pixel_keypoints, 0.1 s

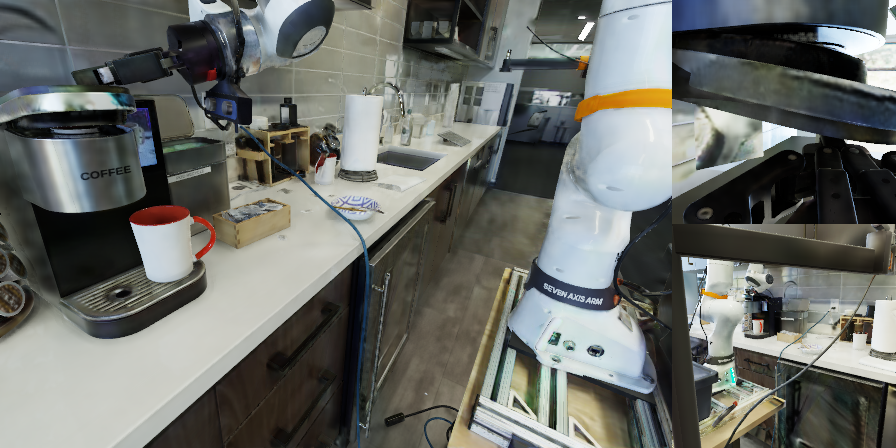R -304 -177 396, -76 46 -45, 63 34 -70, 0. Camera 376, 6 -91 -41

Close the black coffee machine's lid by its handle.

R356274516266313526266314534
